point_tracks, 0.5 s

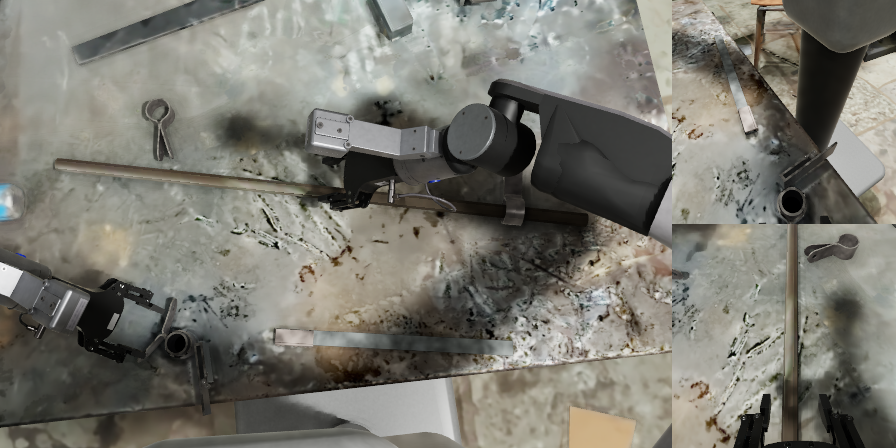R -6 -60 842, -63 11 77, 11 -97 23, 45. L -246 134 803, 67 42 62, -37 90 -21, 51. Camera 873, -4 -24 -97
0: (394.7, 163.2, 0.751)
1: (328.4, 202.7, 0.835)
2: (334.0, 156.5, 0.850)
10: (54.3, 296.4, 0.729)
11: (130.6, 356.0, 0.795)
12: (155.3, 303.3, 0.810)

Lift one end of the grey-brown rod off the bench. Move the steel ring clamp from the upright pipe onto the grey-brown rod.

0: (378.8, 167.7, 0.769)
1: (315.3, 206.4, 0.853)
2: (321.0, 160.7, 0.868)
10: (72.1, 299.2, 0.752)
11: (146.2, 362.4, 0.806)
12: (172.6, 310.7, 0.821)
